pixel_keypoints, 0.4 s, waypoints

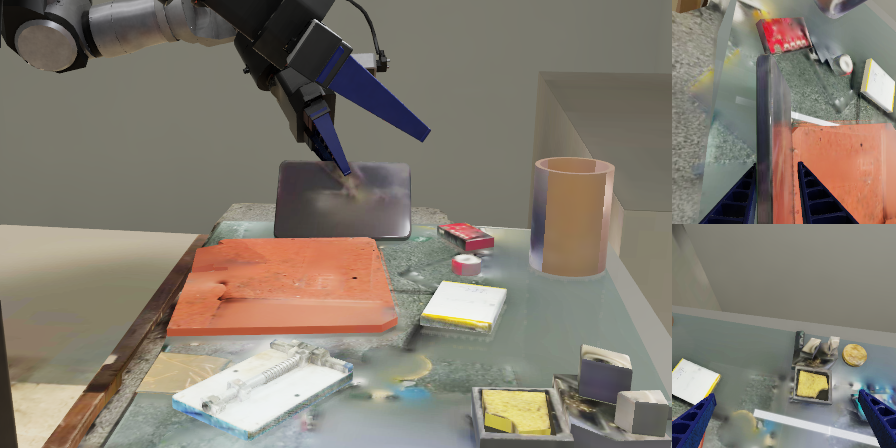R 45 -75 564, 82 53 23, 8 28 -96, 103. L 11 -64 1045, 51 82 -25, 3 -31 -95, 30. Camera 321, 0 -96 -29

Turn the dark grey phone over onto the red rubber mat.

L460309491509418504508428477
